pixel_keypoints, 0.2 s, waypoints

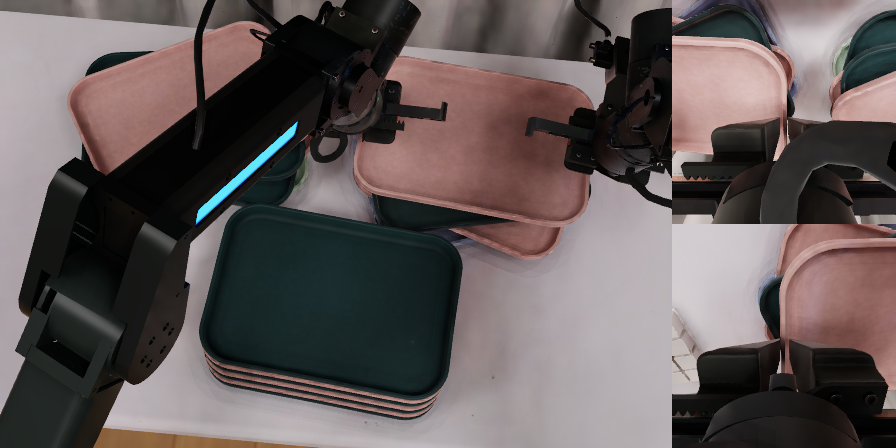R 255 -64 921, -6 10 99, -97 -23 -4, 6. L 29 -107 937, 15 3 99, -98 -13 16, 6. Camera 898, 3 -44 -90

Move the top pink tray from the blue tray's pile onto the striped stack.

R768417445735449452714443452 L467355444479377451500382452
